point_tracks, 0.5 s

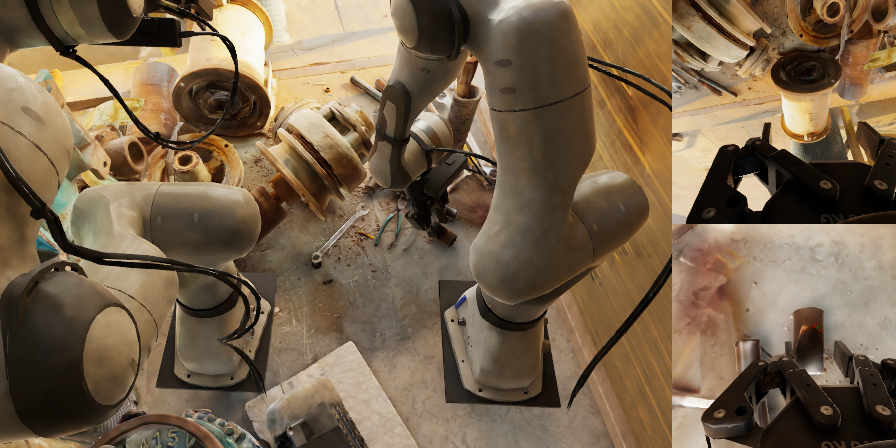R 248 6 1158, 42 75 52, -64 65 -42, 47. L -264 -332 789, 5 2 100, -100 -5 5, 88. Camera 1049, -3 -50 -86
0: (421.1, 187.9, 1.096)
1: (444.5, 217.7, 1.172)
2: (429.6, 235.4, 1.144)
10: (145.4, -12.8, 0.669)
11: (146.1, 23.8, 0.791)
12: (209.5, 25.8, 0.786)

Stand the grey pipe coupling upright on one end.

0: (422.1, 192.5, 1.106)
1: (441.0, 227.0, 1.174)
2: (434.9, 234.1, 1.162)
